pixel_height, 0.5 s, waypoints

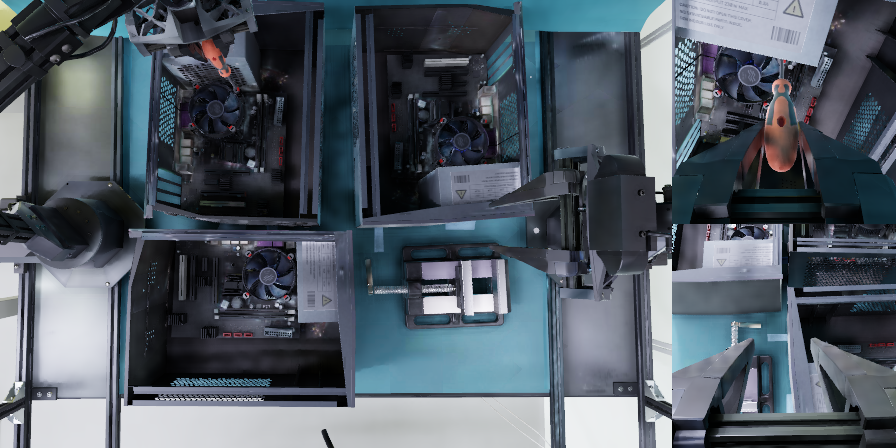R 199 473 20, -71 70 -1, -1 0 100, 42. L -168 589 275, 1 100 -1, 97 0 23, 22. Camera 830, 2 100 5, 100 -2 0

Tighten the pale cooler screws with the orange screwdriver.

R504226357500500500501 L212050241499626500478
